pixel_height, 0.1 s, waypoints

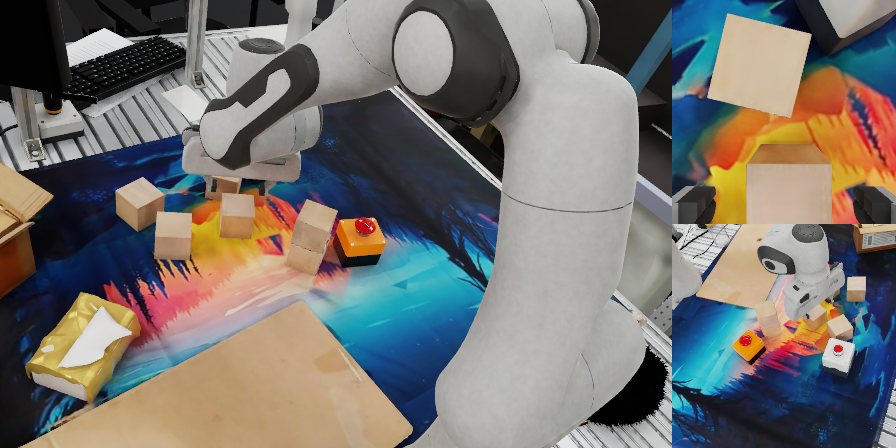R -12 703 781, 0 100 -1, 99 1 15, 77. Camera 789, 16 68 71, 97 -23 0

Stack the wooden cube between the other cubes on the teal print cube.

R239198067501500499501
